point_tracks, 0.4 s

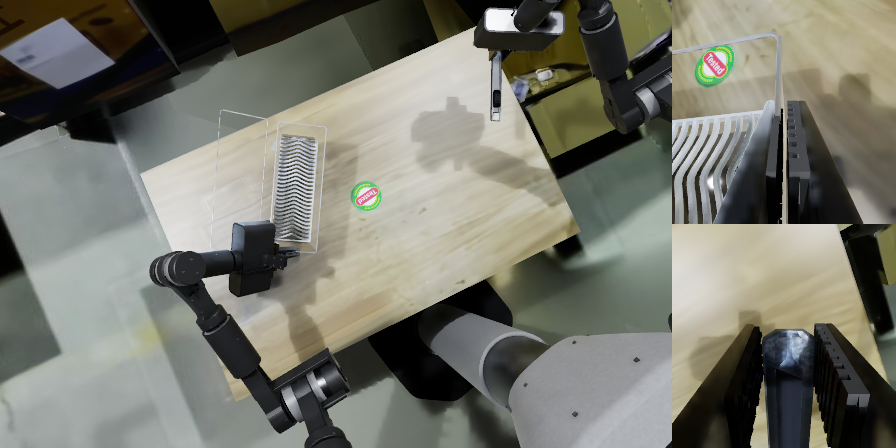R 344 -360 1019, -1 7 100, 100 5 0, 21. L -95 60 1043, 72 -8 69, -12 96 24, 2. Camera 1169, 0 -8 -100
0: (520.7, 26.5, 0.899)
1: (488.9, 53.4, 1.019)
2: (508.1, 54.3, 1.019)
10: (245.1, 258.9, 0.960)
11: (291.8, 256.5, 1.045)
12: (292.8, 246.7, 1.040)

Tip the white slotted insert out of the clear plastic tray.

0: (520.6, 26.3, 0.899)
1: (493.7, 53.5, 1.019)
2: (503.2, 54.0, 1.019)
10: (292.4, 203.3, 0.949)
11: (323.3, 213.1, 1.053)
12: (327.7, 205.3, 1.048)
